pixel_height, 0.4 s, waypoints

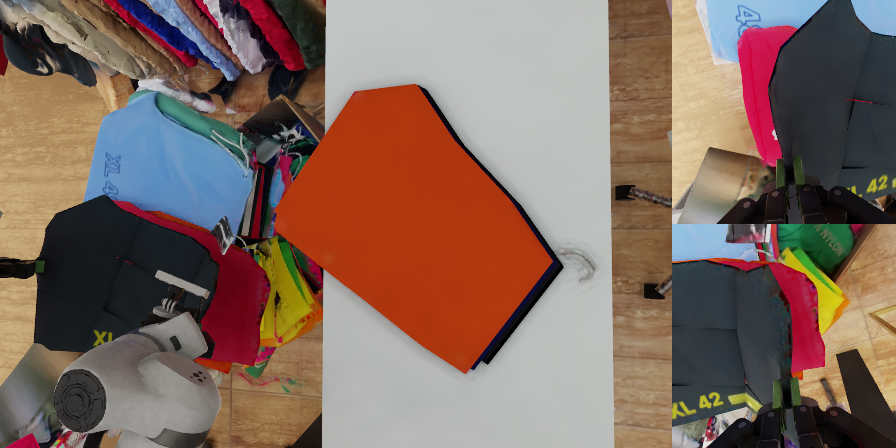R -480 796 -150, -19 98 6, 94 19 -27, 9. L -828 792 -41, 1 100 -1, 99 -1 -11, 9. Camera 1055, -26 96 4, 97 26 0

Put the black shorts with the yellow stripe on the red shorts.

R213322161500499502491 L063265164501500500491
